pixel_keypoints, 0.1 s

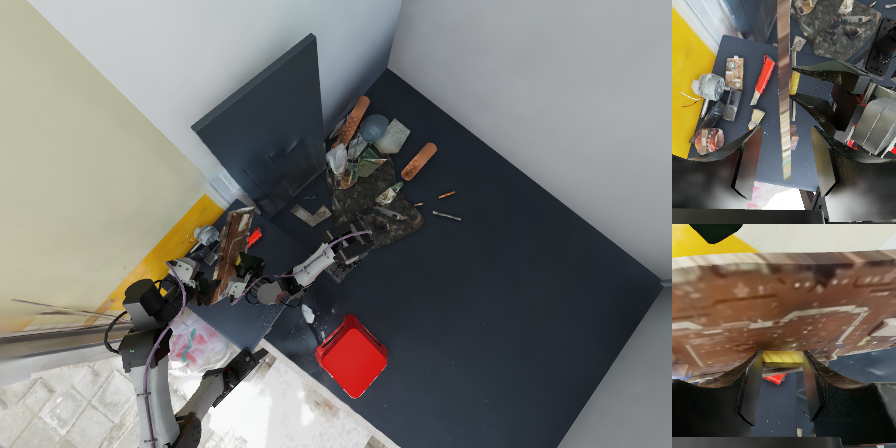R -319 121 946, -84 -52 15, 46 -83 -32, 42. L -370 155 837, 35 -55 76, 92 37 -15, 54. Camera 1524, 0 -26 -96

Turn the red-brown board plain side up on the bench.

R433585500403559494405552508 L349613525388573522369561520
